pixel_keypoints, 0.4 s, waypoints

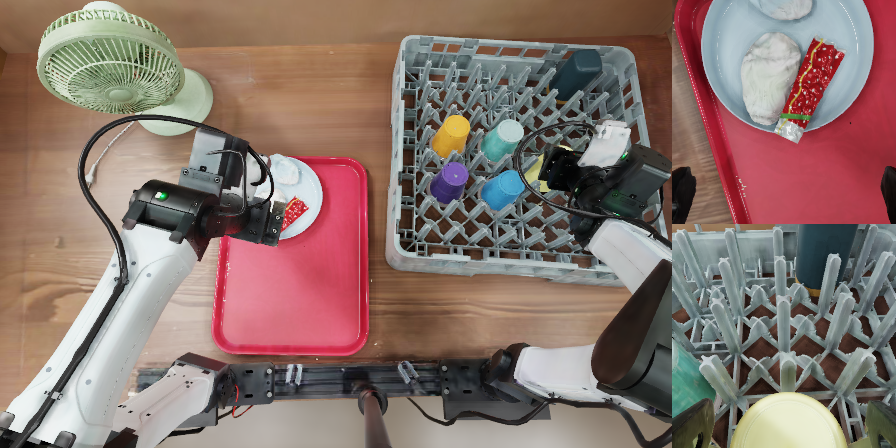R 440 -137 731, 13 -66 74, 99 14 -5, 72. L -143 -16 649, 9 -2 100, 97 23 -8, 93. Camera 783, -1 -30 -96

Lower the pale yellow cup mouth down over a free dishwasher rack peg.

R756448491708385492761397490 L388485500448497500383473500
